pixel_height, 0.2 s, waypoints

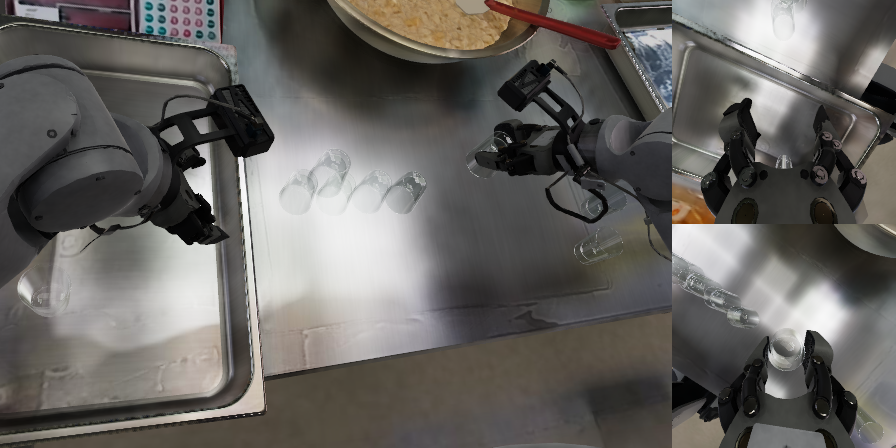R 396 587 417, -43 80 41, 70 0 72, 45. L -5 563 263, 38 88 28, 55 3 -83, 77. Camera 704, 24 88 41, 96 -26 0

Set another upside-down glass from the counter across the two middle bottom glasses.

R479150121500498500493 L183215139500495497501
